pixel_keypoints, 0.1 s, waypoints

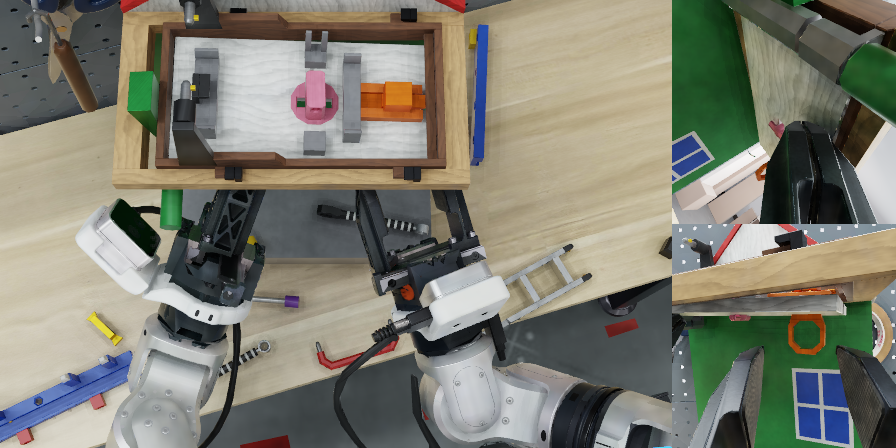R 40 -40 614, -30 -94 -18, 93 -33 15, 42. L -53 -44 592, 36 -88 -30, 4 33 -94, 0. Camera 791, 0 -26 -96

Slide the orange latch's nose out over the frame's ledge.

R610649501518428501608384502 L360634497418405500420394500
